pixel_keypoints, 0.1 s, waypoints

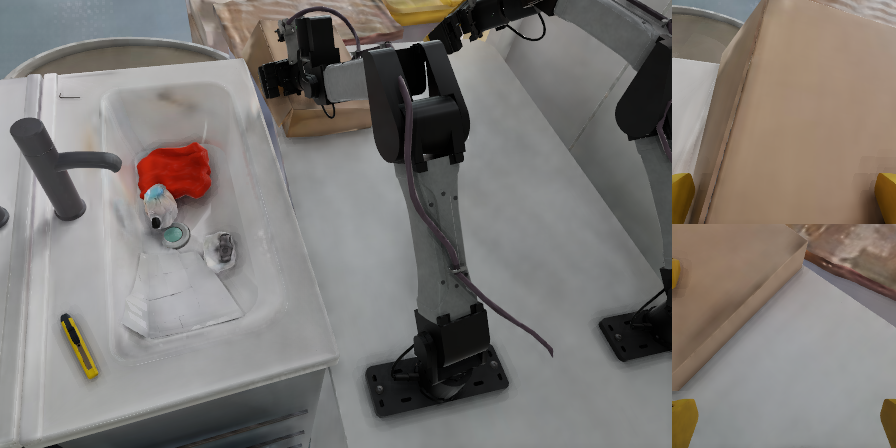R 205 -383 933, -71 2 70, 53 -64 55, 94. L -86 -308 952, -35 -36 87, 92 -32 23, 94. Camera 670, 9 -59 -80

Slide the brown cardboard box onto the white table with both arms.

R661182499591229501614194500 L480279501492257497440282508
